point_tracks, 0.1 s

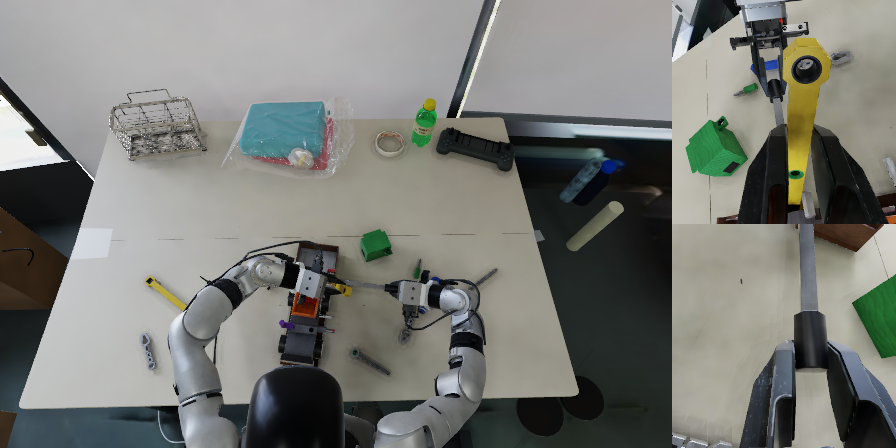R 138 153 1005, -73 -4 68, 13 -99 8, 18. L 7 136 920, 89 26 37, -27 96 -3, 14. Camera 995, 1 -48 -88
0: (440.2, 296.9, 0.924)
1: (393.5, 296.9, 1.004)
2: (395.4, 280.8, 1.007)
10: (287.4, 275.2, 0.876)
11: (337.3, 294.7, 0.920)
12: (341.5, 279.5, 0.921)

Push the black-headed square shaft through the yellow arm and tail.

0: (439.6, 296.8, 0.926)
1: (393.4, 292.8, 1.007)
2: (394.4, 284.3, 1.008)
10: (287.4, 275.2, 0.876)
11: (338.3, 291.6, 0.920)
12: (340.7, 282.6, 0.920)
